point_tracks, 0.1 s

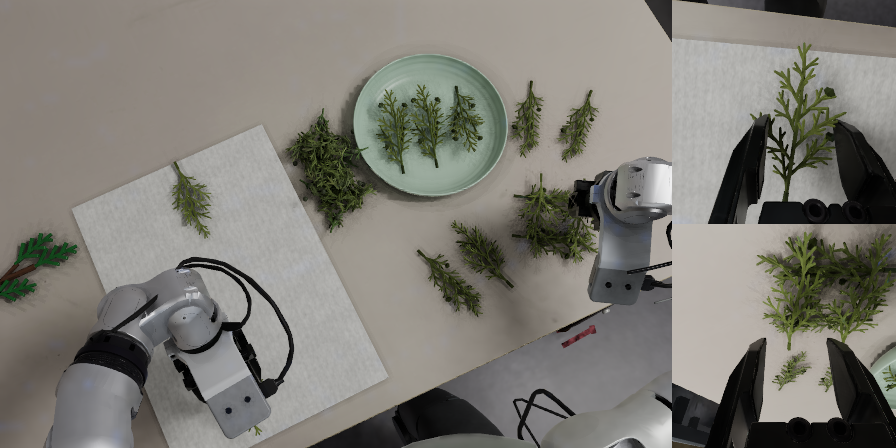R 299 -18 906, 2 9 100, -100 -9 3, 40. L -111 186 862, 21 64 74, -89 44 -13, 42. Camera 926, 0 -29 -96
0: (629.0, 195.9, 0.787)
1: (618.0, 211.4, 0.905)
2: (566.4, 206.6, 0.907)
10: (200.0, 333.9, 0.773)
11: (211.1, 404.5, 0.858)
12: (261.6, 378.8, 0.866)

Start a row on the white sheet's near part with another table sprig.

0: (628.9, 195.8, 0.787)
1: (617.6, 211.3, 0.906)
2: (566.6, 206.6, 0.907)
10: (194.2, 335.8, 0.773)
11: (223.1, 397.1, 0.861)
12: (239.4, 388.8, 0.864)
